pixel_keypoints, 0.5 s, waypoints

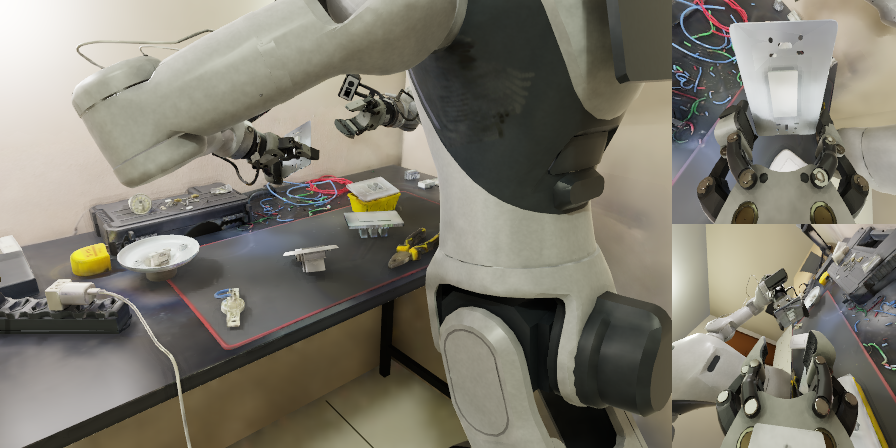R 19 -247 1124, -74 22 -63, -36 66 66, 53. L -76 -123 990, 64 19 74, 76 -32 -57, 86. Camera 420, 0 -93 -38

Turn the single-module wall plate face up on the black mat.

R543336500514321498501362502 L408389513458447503432449493
